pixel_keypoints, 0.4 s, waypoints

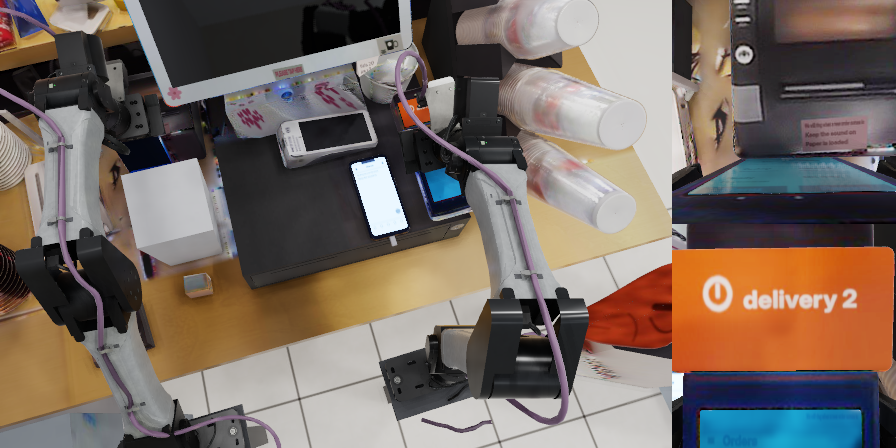R 159 -143 881, -17 -26 95, 96 -26 10, 82. L -361 -167 913, -9 -2 100, 97 -21 8, 89. Camera 963, 0 -35 -94

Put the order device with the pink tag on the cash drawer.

R618387515574380515608366510 L270341497327348497262368497
